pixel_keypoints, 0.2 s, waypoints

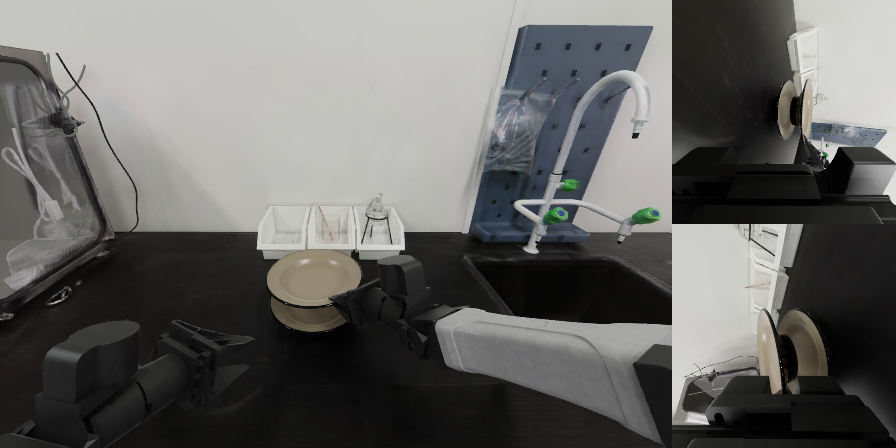R -5 161 563, -45 1 89, 25 96 11, 5. L -147 212 429, 36 -3 93, 22 -97 -11, 48. Camera 512, 1 -90 -44

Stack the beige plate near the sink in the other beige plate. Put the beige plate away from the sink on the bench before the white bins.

R529647515497614513499627512 L341769500413669501406723499
